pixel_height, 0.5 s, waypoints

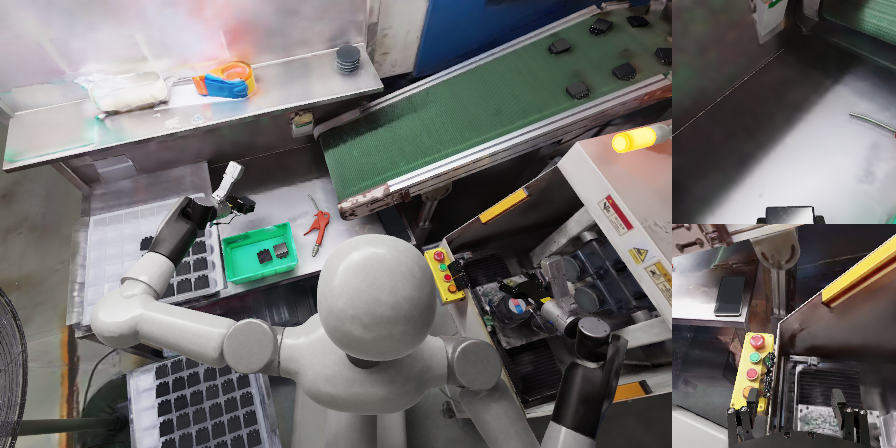R 493 981 344, -25 58 77, 95 -2 32, 69. L -324 1085 658, 27 75 60, 87 8 -49, 48. Camera 1224, -1 88 47, 100 1 0

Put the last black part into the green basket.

L237217208489536507456
